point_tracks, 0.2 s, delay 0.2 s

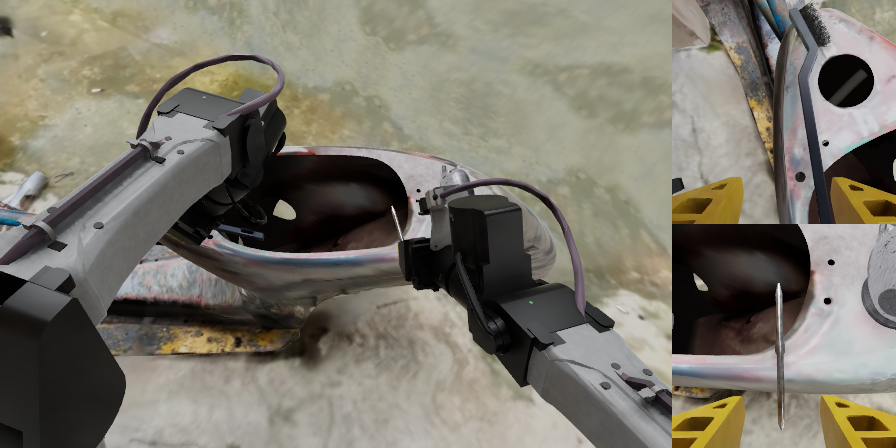R 133 34 560, -15 -22 96, 98 -13 12, 37. L -216 -16 556, -59 25 77, 34 -79 51, 44. Camera 1168, 4 -48 -88
0: (463.2, 275.0, 0.444)
1: (406.7, 249.1, 0.557)
2: (443.4, 243.9, 0.563)
10: (218.3, 186.9, 0.464)
11: (201.6, 197.2, 0.572)
12: (178.4, 230.4, 0.540)

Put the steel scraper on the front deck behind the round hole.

0: (453.8, 278.2, 0.456)
1: (402.2, 250.2, 0.568)
2: (435.0, 245.5, 0.574)
10: (230.2, 178.0, 0.477)
11: (206.4, 188.6, 0.582)
12: (188.6, 222.2, 0.551)
